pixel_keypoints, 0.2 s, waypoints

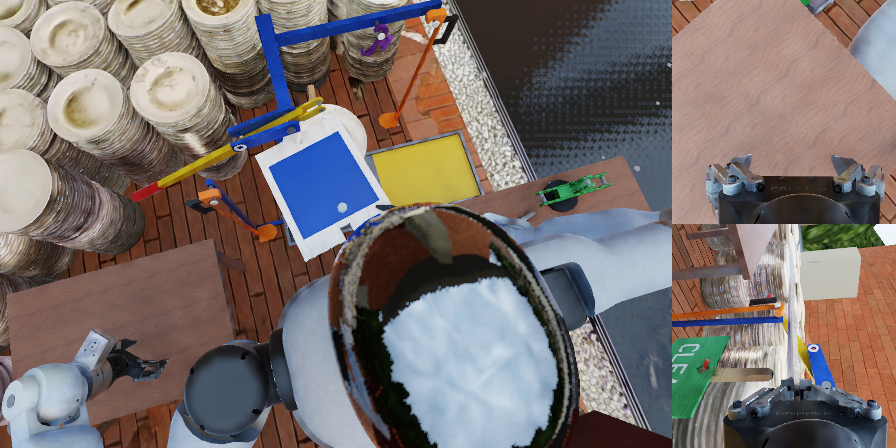R 101 -37 858, -92 -31 25, -15 -33 -93, 5. L -435 299 872, 6 11 99, 89 44 -10, 89. Camera 1474, 0 -23 -97

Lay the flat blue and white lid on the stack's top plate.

R592492517544465511544460519 L284709500335705500299674500
